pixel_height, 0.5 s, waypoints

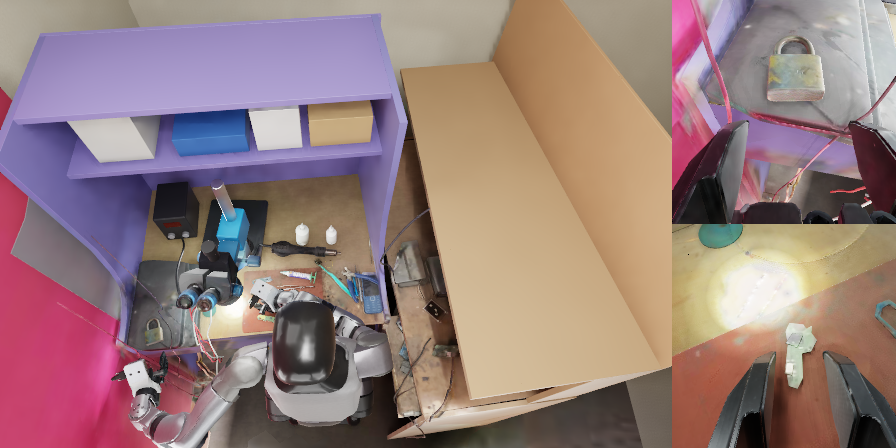R -234 1183 407, -72 66 23, 35 6 93, 26. L -499 1140 230, -24 44 87, 96 -1 26, 57. Camera 1204, 0 87 50, 100 0 0

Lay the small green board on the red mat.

R264302044506500498499 L151358064500500500501
